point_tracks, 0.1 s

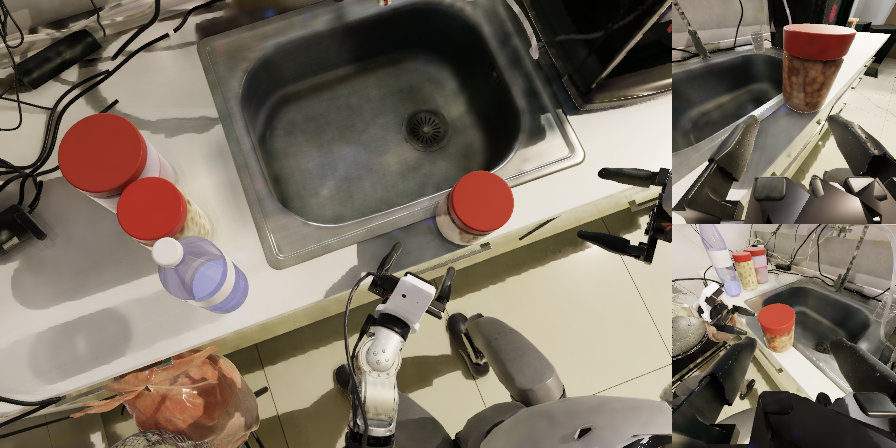R 341 -26 687, -87 -25 43, 38 -89 24, 77. L 132 56 796, 45 -76 46, 89 45 -12, 77. Camera 841, 0 -24 -97
0: (704.5, 227.2, 0.636)
1: (587.3, 237.2, 0.676)
2: (606.7, 171.3, 0.699)
10: (391.5, 329.0, 0.741)
11: (452.8, 275.9, 0.790)
12: (394.6, 246.5, 0.802)

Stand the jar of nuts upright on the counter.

0: (706.7, 225.6, 0.634)
1: (589.0, 234.1, 0.672)
2: (609.4, 167.9, 0.695)
10: (389.9, 333.9, 0.734)
11: (451.6, 279.3, 0.783)
12: (392.1, 250.0, 0.795)
